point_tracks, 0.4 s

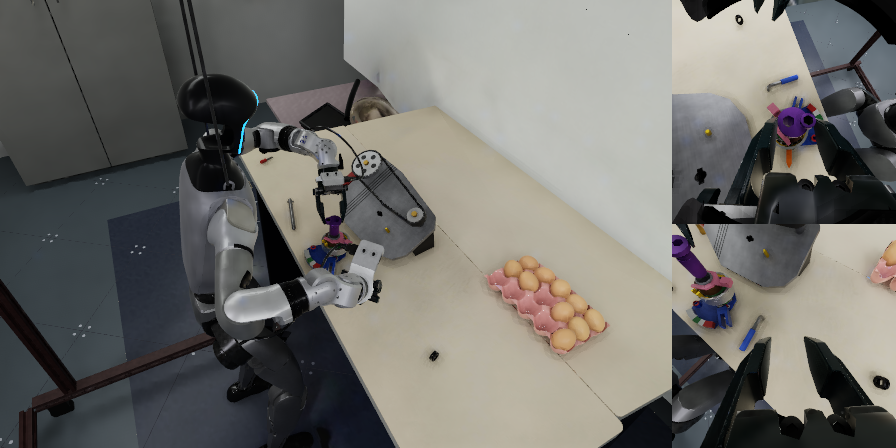R 71 123 986, 32 1 95, 90 30 -31, 35. L -7 -12 1123, 10 99 -5, -99 10 -11, 40. Camera 863, 0 -74 -67
0: (353.4, 289.2, 0.872)
1: (357.6, 277.7, 0.994)
2: (381.3, 286.4, 0.978)
10: (327.9, 169.9, 1.129)
11: (320.8, 220.0, 1.120)
12: (345.1, 217.7, 1.126)

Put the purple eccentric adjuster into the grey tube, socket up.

0: (353.4, 289.1, 0.872)
1: (357.3, 277.6, 0.994)
2: (381.7, 286.5, 0.977)
10: (328.8, 171.1, 1.130)
11: (329.4, 220.5, 1.124)
12: (337.6, 219.7, 1.126)
